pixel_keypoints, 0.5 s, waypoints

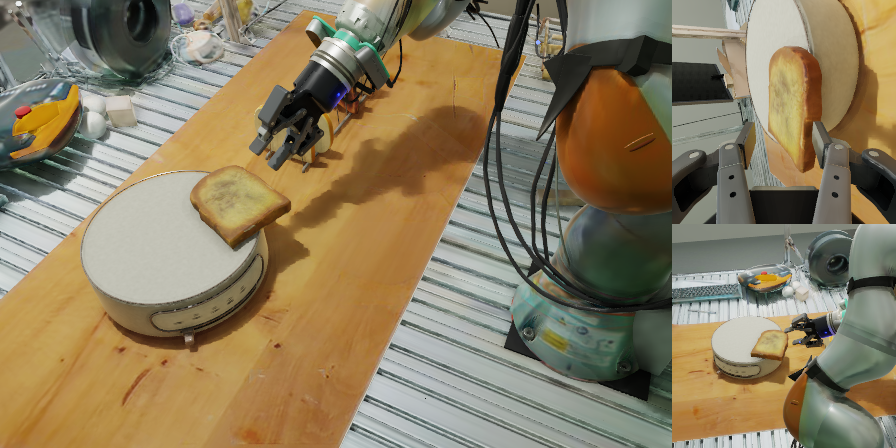R -111 -108 906, -62 79 -2, 38 32 87, 55. Camera 744, -4 -67 -74

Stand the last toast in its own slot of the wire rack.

R479346525421414529442441522
